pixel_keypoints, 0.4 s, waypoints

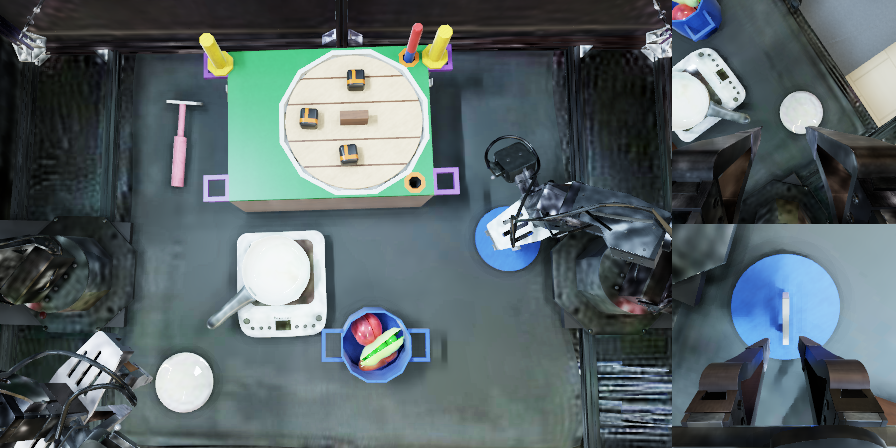R 302 4 785, 1 11 99, -90 43 -4, 24. L -250 211 579, 32 31 90, -57 82 -8, 37. Camera 851, -1 -11 -99

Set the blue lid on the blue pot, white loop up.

R701495539685497533660515533 L229759517294781517320725516
